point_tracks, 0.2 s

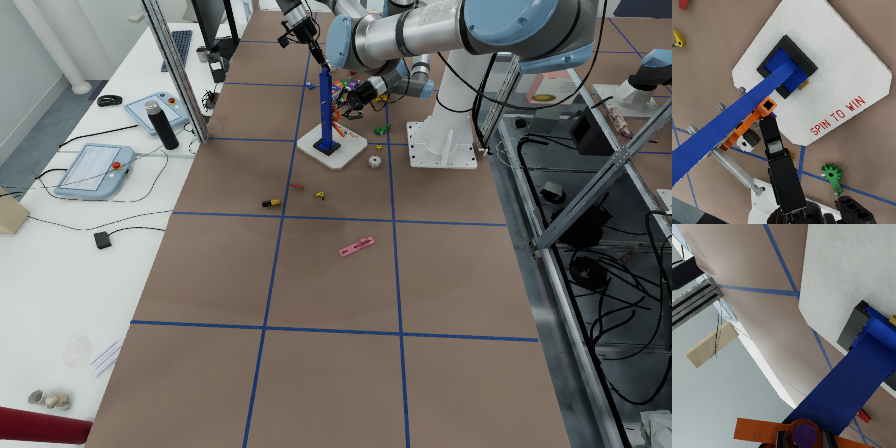R -2 -424 1335, -81 58 4, 56 76 33, 29. L -36 -578 1276, 51 71 48, -2 -55 84, 28. Camera 1006, 0 -57 -82
0: (360.7, 96.8, 1.330)
1: (332.0, 109.6, 1.327)
2: (339.0, 120.5, 1.343)
10: (308.5, 36.9, 1.218)
11: (326.2, 67.3, 1.296)
12: (326.2, 69.5, 1.256)

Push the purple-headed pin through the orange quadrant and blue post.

0: (362.5, 95.5, 1.329)
1: (333.8, 108.4, 1.326)
2: (340.7, 119.2, 1.342)
10: (308.4, 36.9, 1.218)
11: (326.2, 67.3, 1.296)
12: (326.2, 69.5, 1.256)
